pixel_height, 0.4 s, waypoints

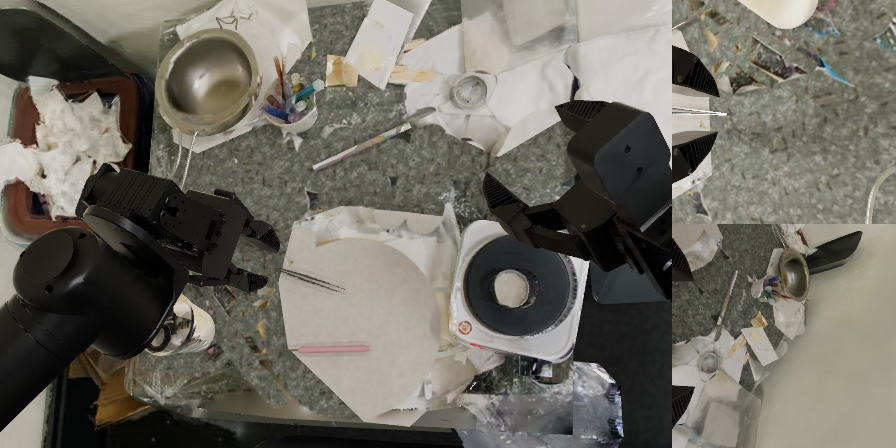R -3 656 229, -56 53 63, 75 1 66, 80. L -310 826 175, 17 98 -6, 33 0 94, 29. Camera 859, -25 94 24, 97 26 0

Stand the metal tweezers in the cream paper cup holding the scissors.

R524148203500500500501 L266264017500500500501
